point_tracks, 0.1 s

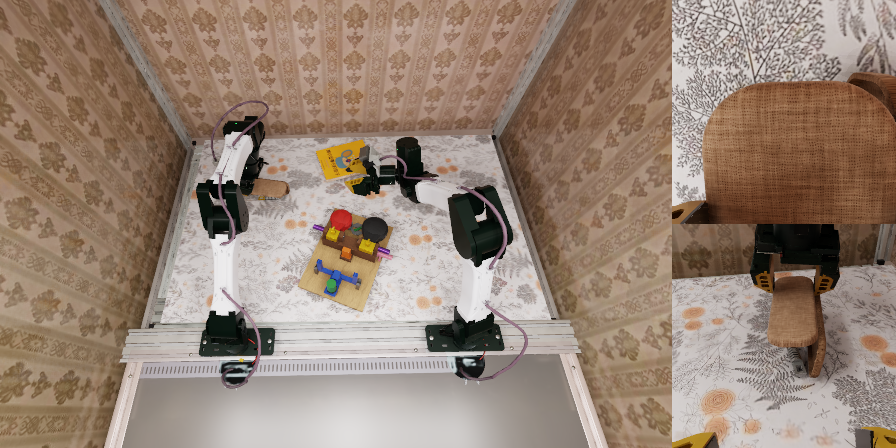R 40 -139 970, -97 0 25, 12 -88 46, 47. L -289 -133 1096, -25 47 85, 18 -84 51, 58. Camera 958, -3 -49 -87
0: (391.3, 175.0, 0.940)
1: (348.4, 185.8, 0.954)
2: (350.8, 167.1, 0.985)
10: (249.1, 160.7, 0.994)
11: (251.8, 174.5, 1.116)
12: (244.3, 193.0, 1.076)

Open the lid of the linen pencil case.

0: (391.3, 174.9, 0.940)
1: (348.4, 185.9, 0.954)
2: (350.8, 167.0, 0.985)
10: (247.0, 156.3, 0.973)
11: (249.9, 169.5, 1.095)
12: (242.8, 187.9, 1.061)
